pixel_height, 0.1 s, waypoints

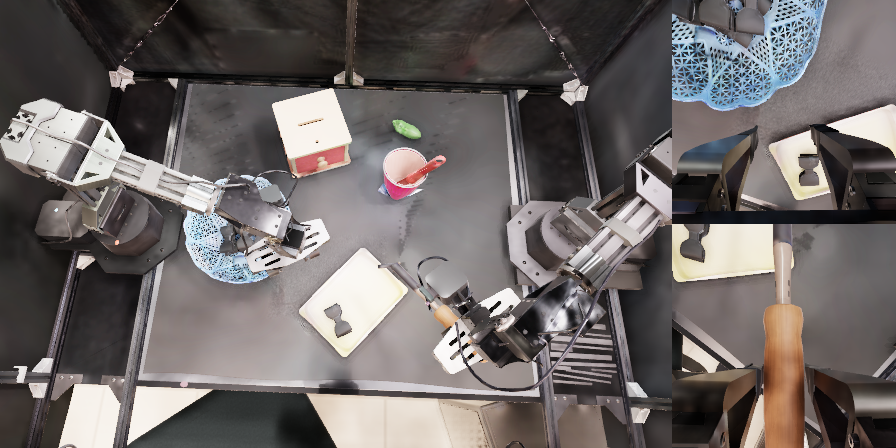R 212 751 73, -4 99 15, 78 -6 62, 29. L -86 845 216, -1 100 0, 91 1 41, 45. Camera 964, 0 94 33, 100 0 0

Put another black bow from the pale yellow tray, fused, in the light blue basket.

R460331212500500500471 L320290114499500498501
